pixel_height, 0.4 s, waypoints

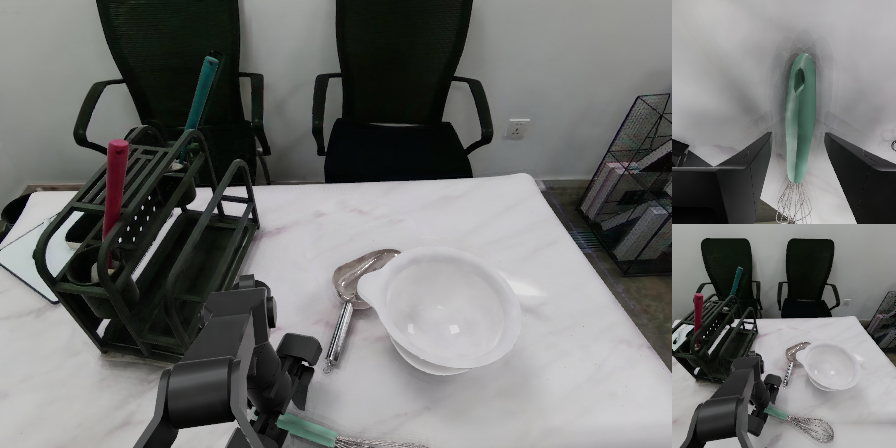R -55 618 218, 25 96 -11, 35 1 94, 47. Camera 642, 1 70 71, 100 -1 0

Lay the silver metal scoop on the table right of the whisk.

R292407064500500500501
